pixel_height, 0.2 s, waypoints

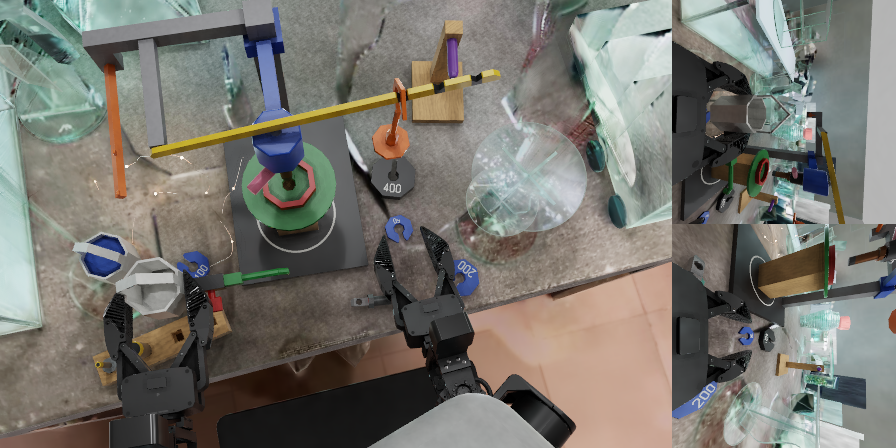R 101 954 203, -23 28 93, 97 0 24, 53. L -216 786 115, -16 14 98, 99 1 16, 64. Camera 977, 0 97 23, 100 0 0

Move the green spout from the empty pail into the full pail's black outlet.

R400250050499488498501 L157279190500500500459
